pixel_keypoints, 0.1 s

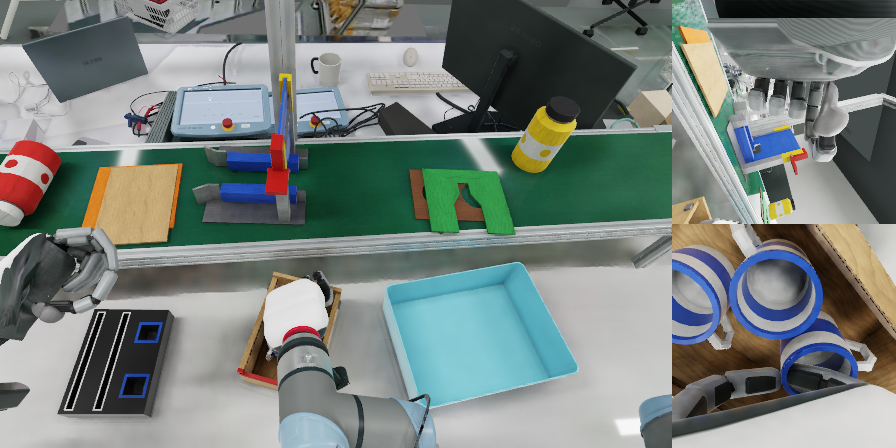R -63 192 790, 13 46 88, -53 -72 45, 3, tips -25 110 199, -22 129 203, -33 93 138, -54 91 136, -77 93 132. L -297 63 525, 100 -3 8, -5 -95 32, 0, tips 4 120 188, 7 136 190, 21 107 130, 41 110 127, 63 116 119. Camera 825, 5 -56 -83

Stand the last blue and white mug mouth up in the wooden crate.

R457619511472649511467638508t500500500m500500500r500500500 L188575500283559500281581500i500500500m500500500l500500500
